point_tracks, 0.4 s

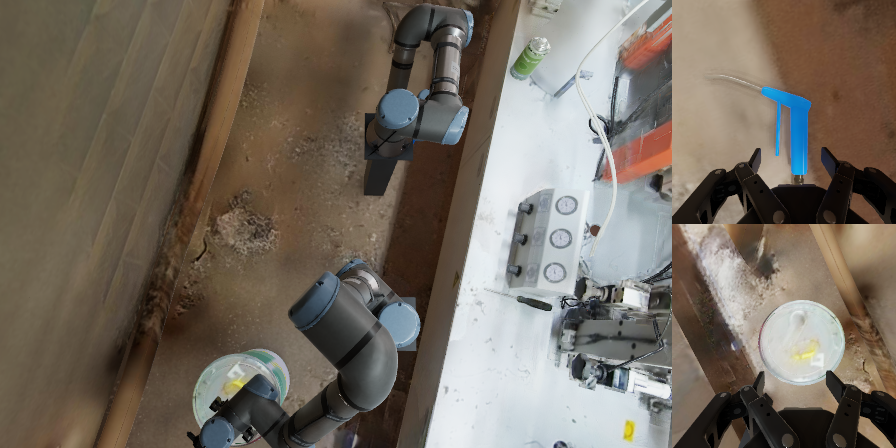R -285 554 1319, -6 26 96, -76 -63 13, 88. L 358 -438 2106, 0 19 98, 83 55 -11, 87. Camera 1435, 0 -20 -98
0: (230.4, 422.3, 1.203)
1: (251.1, 428.6, 1.312)
2: (223.7, 403.0, 1.326)
10: (418.2, 118.2, 1.989)
11: (423.4, 135.2, 2.101)
12: (403.7, 123.1, 2.112)

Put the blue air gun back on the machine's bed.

0: (230.3, 422.4, 1.203)
1: (251.1, 428.6, 1.312)
2: (223.7, 403.1, 1.326)
10: (417.2, 121.5, 2.016)
11: (422.5, 138.2, 2.128)
12: (402.9, 126.1, 2.139)
